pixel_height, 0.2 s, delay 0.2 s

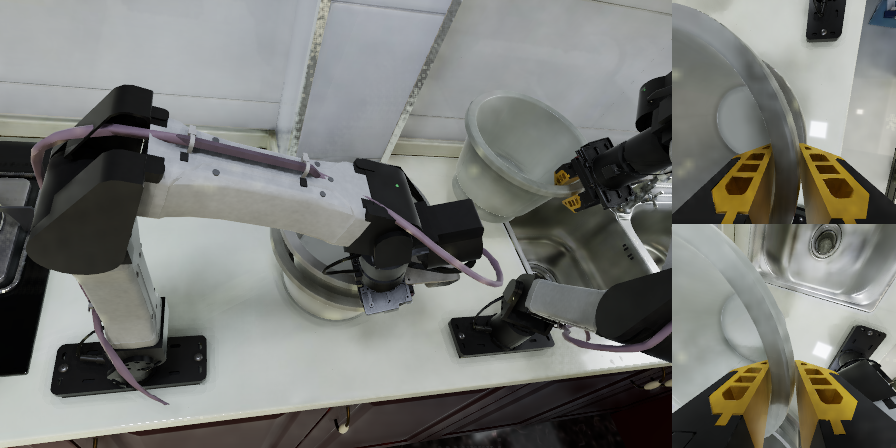R 505 456 485, -2 94 33, 42 31 -85, 20. L 193 534 310, 28 92 27, 26 20 -95, 21. Camera 703, 19 78 60, 97 -23 0

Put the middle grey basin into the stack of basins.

R567192247500500500480 L371293148499498503479
